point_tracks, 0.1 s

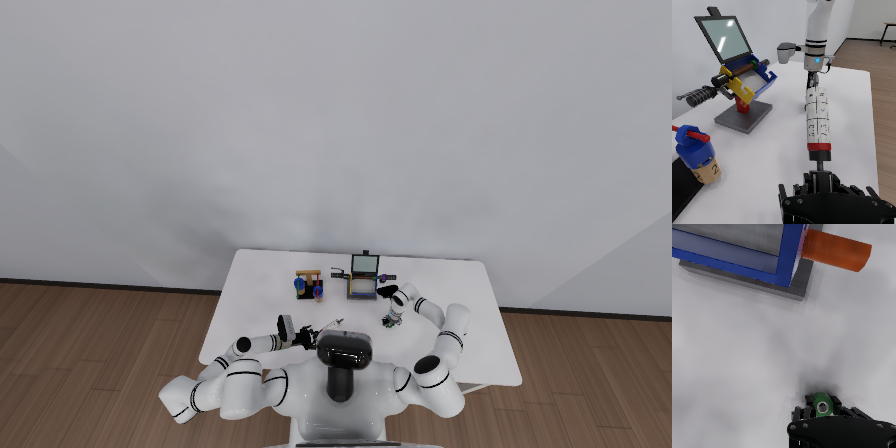R 255 473 1246, 0 63 78, 98 -16 13, 25. L -83 473 1107, 75 16 64, 35 73 -59, 26. Camera 1281, 0 -63 -78
0: (394.3, 315.0, 1.153)
1: (385.3, 325.1, 1.243)
2: (394.4, 323.1, 1.249)
10: (291.7, 340.2, 1.030)
11: (318.0, 342.1, 1.093)
12: (314.7, 331.4, 1.120)

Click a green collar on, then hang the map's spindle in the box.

0: (395.0, 312.5, 1.130)
1: (387.9, 322.7, 1.221)
2: (391.9, 321.8, 1.224)
10: (291.7, 340.2, 1.030)
11: (317.0, 339.0, 1.101)
12: (315.6, 334.3, 1.113)
